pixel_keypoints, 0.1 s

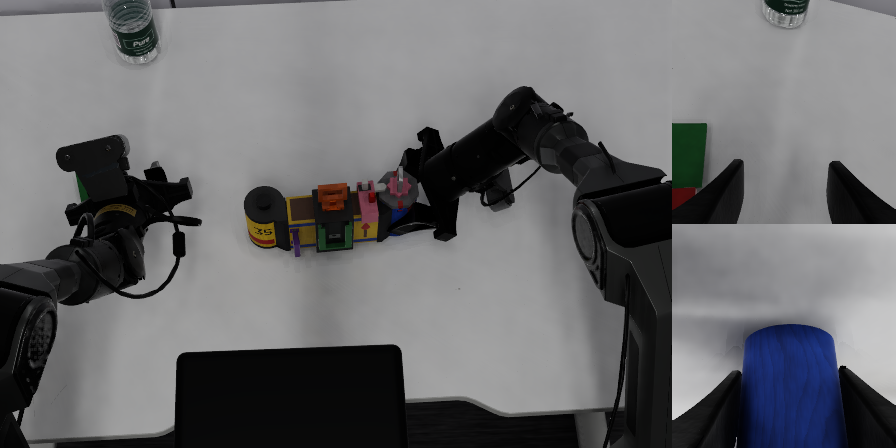R 78 -20 1255, -61 41 68, 10 89 -44, 49. L -240 -58 1217, -4 -45 89, 97 -22 -7, 42. Camera 1144, 0 -45 -89

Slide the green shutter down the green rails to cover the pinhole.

R629412500560446498565507502 L269516505298440506252458501
